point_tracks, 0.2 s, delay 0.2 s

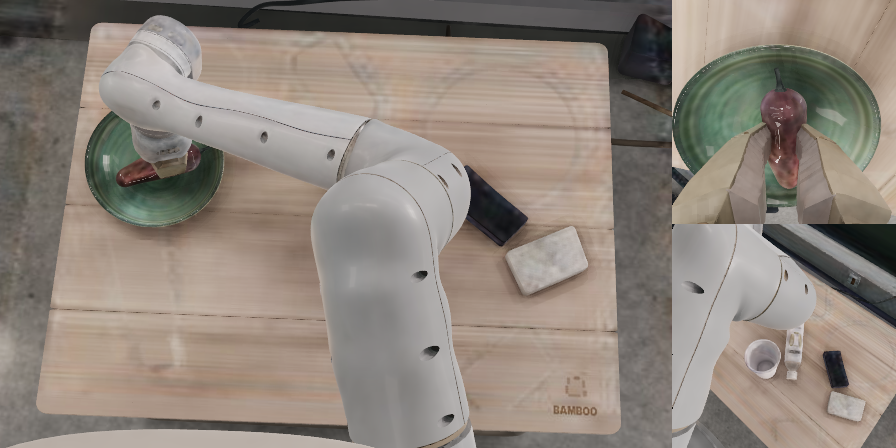R -238 -91 1364, -12 31 94, 27 92 -27, 37. Camera 1339, 0 -28 -96
0: (164.3, 126.4, 1.251)
1: (164.3, 142.5, 1.372)
2: (173.2, 178.6, 1.357)

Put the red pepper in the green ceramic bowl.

0: (167.0, 133.4, 1.269)
1: (169.9, 160.5, 1.385)
2: (173.0, 173.0, 1.380)
